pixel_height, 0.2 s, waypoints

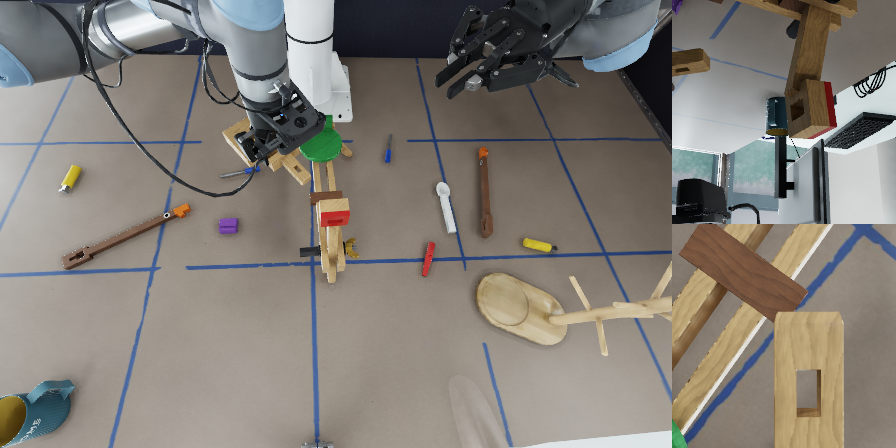R -94 467 373, -2 100 9, -75 4 -66, 67. L 165 256 328, -78 38 -50, 54 1 -84, 22. Camera 703, 4 91 41, 100 -5 0

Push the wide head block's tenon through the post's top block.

R309153271500544504460 L450083447500500500499
